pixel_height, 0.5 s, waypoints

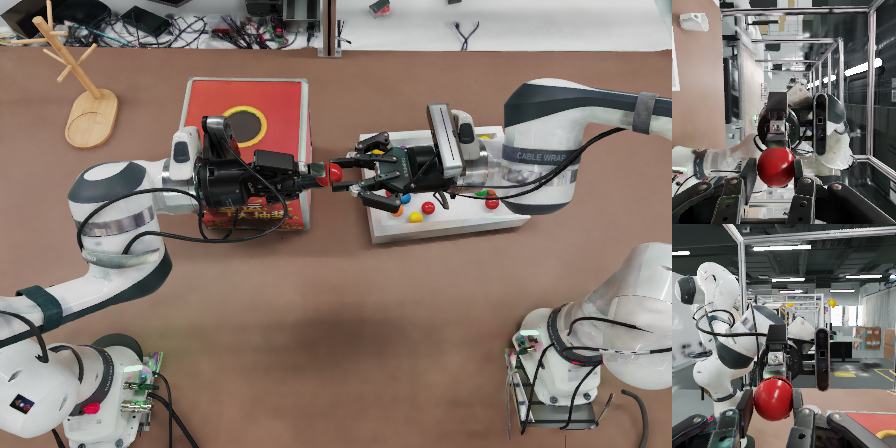R 14 551 313, -99 -2 -10, -10 -1 100, 35. L -19 550 309, 100 0 10, 0 -100 -1, 34. Camera 1027, 2 92 38, 100 -2 0

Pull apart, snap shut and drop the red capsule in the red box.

R340175477500500500465 L316177478500500499466
